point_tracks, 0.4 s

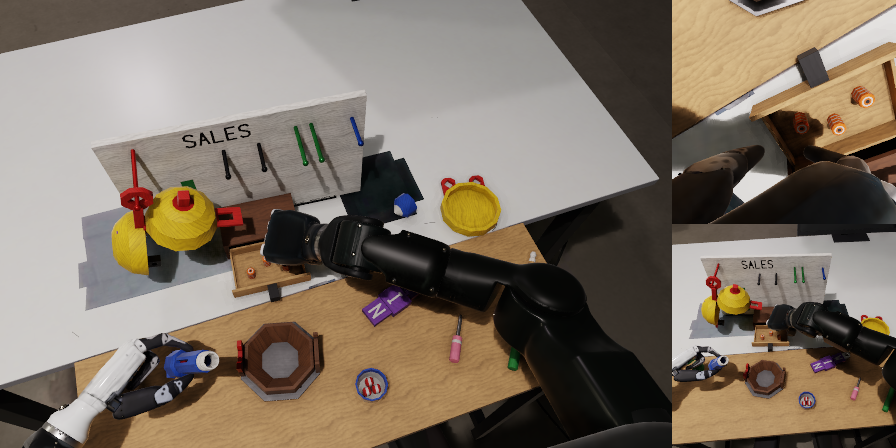R -69 54 897, 0 40 92, -98 -19 8, 30, tips -31 84 170, -32 136 177, -32 98 117, -52 101 114, -69 103 109. L -199 191 748, 90 -1 43, -11 -97 22, 26, tips -7 88 173, -7 136 184, 6 98 122, 25 101 123, 44 103 122. Camera 862, 0 -50 -87
0: (288.5, 227.9, 0.787)
1: (308.9, 259.6, 0.895)
2: (279.5, 253.7, 0.899)
3: (-0.031, 0.084, 0.170)
4: (-0.032, 0.136, 0.177)
5: (-0.032, 0.098, 0.117)
6: (-0.052, 0.101, 0.114)
7: (-0.069, 0.103, 0.109)
10: (94.8, 374.3, 0.696)
11: (189.7, 346.1, 0.753)
12: (191.5, 380.8, 0.743)
13: (-0.007, 0.088, 0.173)
14: (-0.007, 0.136, 0.184)
15: (0.006, 0.098, 0.122)
16: (0.025, 0.101, 0.123)
17: (0.044, 0.103, 0.122)

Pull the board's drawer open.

0: (292.6, 214.5, 0.794)
1: (311.5, 254.5, 0.896)
2: (283.5, 247.1, 0.903)
4: (-0.032, 0.135, 0.177)
10: (94.5, 374.3, 0.696)
11: (190.0, 355.9, 0.750)
12: (190.8, 370.8, 0.746)
13: (-0.007, 0.087, 0.173)
14: (-0.007, 0.135, 0.184)
